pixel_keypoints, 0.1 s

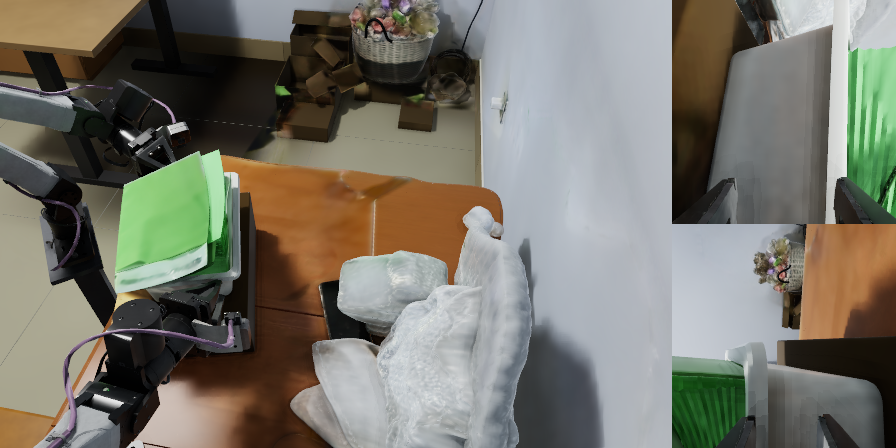R -193 111 834, 37 -49 79, 3 85 52, 23. L -321 -97 1039, 80 57 -21, 13 -50 -86, 37. Camera 877, 0 -68 -74

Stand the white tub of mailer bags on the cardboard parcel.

R334692461380593459385628465 L290362497332387491338417496
